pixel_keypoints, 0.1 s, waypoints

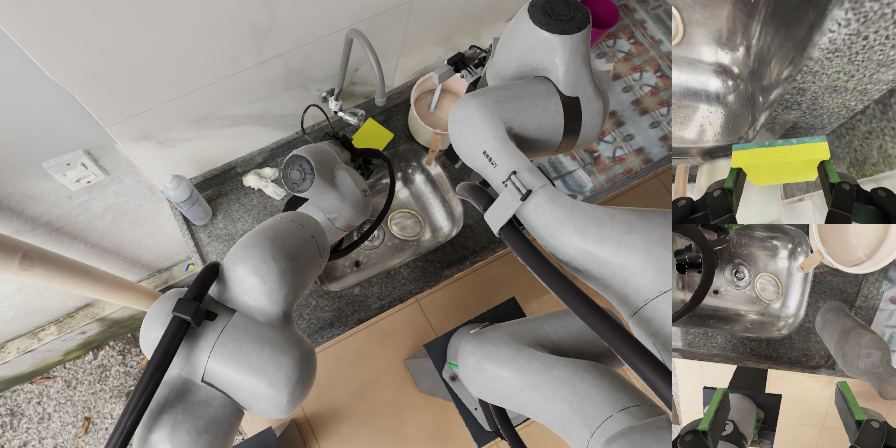R 248 -137 862, -1 29 96, 79 -59 19, 91. L 57 -174 1142, 37 -25 90, -76 -64 13, 65. Camera 1104, 0 -28 -96

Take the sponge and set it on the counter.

R626383549587455540623391547 L494419457508400459522420462
